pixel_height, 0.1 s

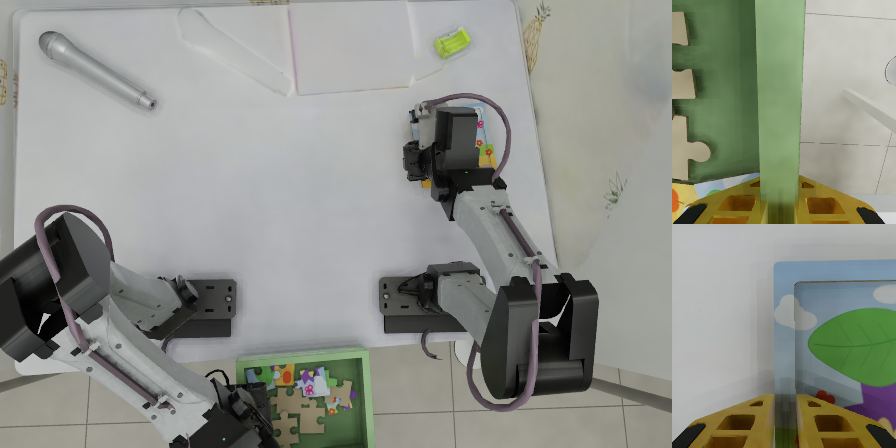R 213 813 276, -6 85 52, 99 -3 17, 9. L -102 803 -173, -3 99 -13, -100 -4 -8, 7. Camera 859, 7 98 16, 100 -7 0

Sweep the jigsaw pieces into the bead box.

R426155021497516501491 L251393103493502494493
